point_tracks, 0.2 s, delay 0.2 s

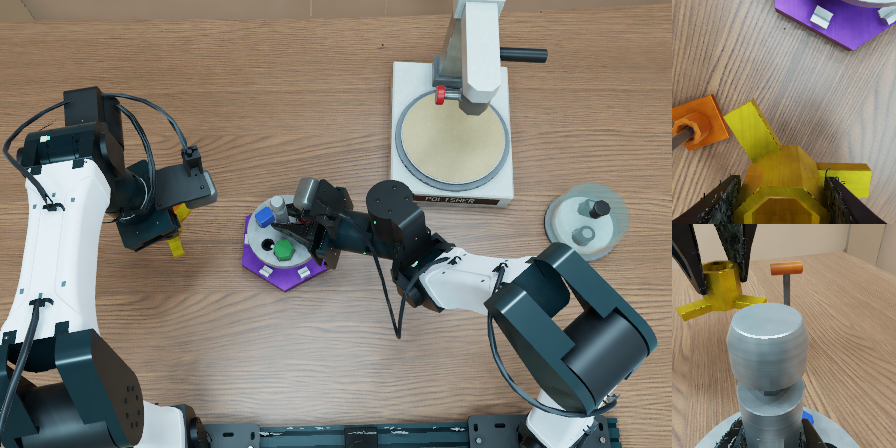R -76 -8 827, -94 -17 30, 27 -90 34, 18. L -238 -4 806, 15 25 95, 41 86 -30, 36. Camera 903, 1 -33 -94
0: (362.4, 232.9, 0.790)
1: (278.8, 230.4, 0.820)
2: (287.0, 206.5, 0.834)
10: (122.6, 195.3, 0.691)
11: (172.8, 238.7, 0.797)
12: (159.7, 204.3, 0.814)

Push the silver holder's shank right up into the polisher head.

0: (362.6, 230.3, 0.780)
1: (279.0, 221.4, 0.810)
2: (283.1, 208.6, 0.816)
10: (122.5, 195.4, 0.691)
11: (168.5, 227.5, 0.803)
12: (163.8, 215.2, 0.809)
